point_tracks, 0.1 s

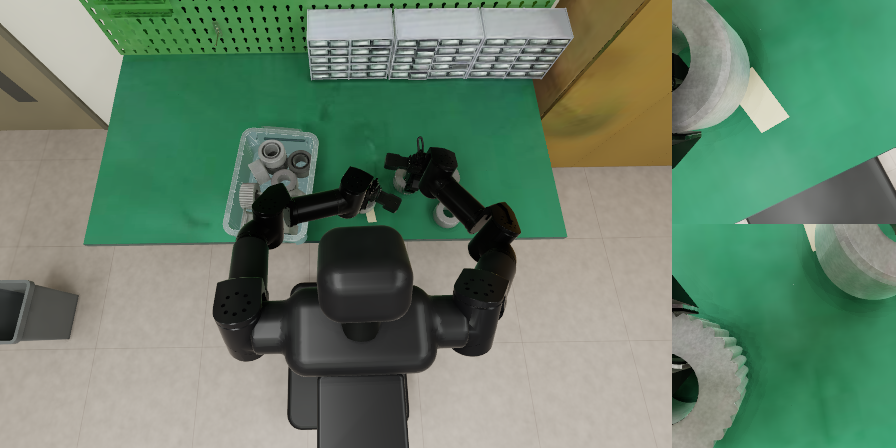R 268 -141 1337, -15 29 94, 16 -93 31, 35. L 83 -63 1297, 1 31 95, -45 85 -28, 30. Camera 1261, -1 -32 -95
0: (419.1, 172.8, 1.223)
1: (406.4, 193.0, 1.328)
2: (407.9, 179.9, 1.345)
10: (360.7, 193.8, 1.183)
11: (355.7, 212.4, 1.290)
12: (361.7, 201.0, 1.304)

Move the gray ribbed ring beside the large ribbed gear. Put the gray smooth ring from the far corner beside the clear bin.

0: (419.0, 172.8, 1.223)
1: (406.7, 190.7, 1.331)
2: (407.6, 182.2, 1.342)
10: (360.9, 195.5, 1.191)
11: (356.8, 212.3, 1.300)
12: (361.0, 204.1, 1.310)
